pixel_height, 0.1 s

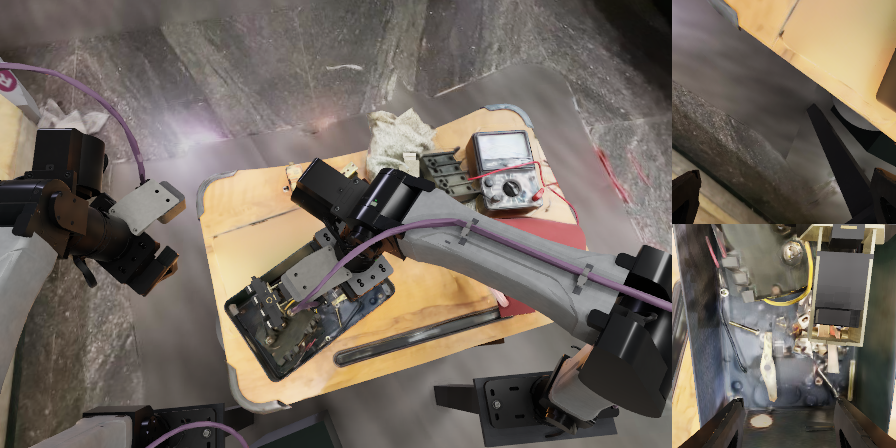R 5 677 154, -23 97 -11, -58 -4 81, 45. L -272 638 181, 10 99 12, 78 0 -62, 89. Camera 798, 0 95 33, 100 0 0

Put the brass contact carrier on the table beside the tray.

R321277136498511511520 L147250159500500500501
